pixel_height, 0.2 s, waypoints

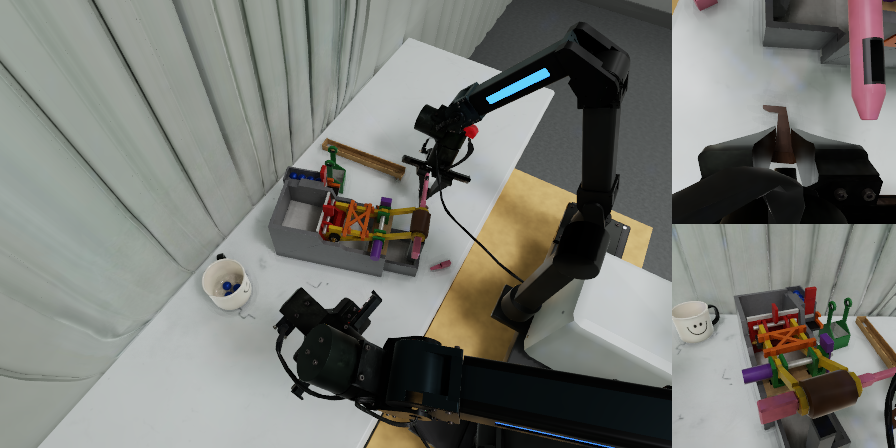R 211 818 575, -28 89 -35, -95 -20 25, 15. L -35 603 182, -42 70 58, -67 18 -72, 37. Camera 874, -1 86 52, 100 1 0

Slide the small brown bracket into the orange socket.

R381168116518513540485 L331280281521547476492
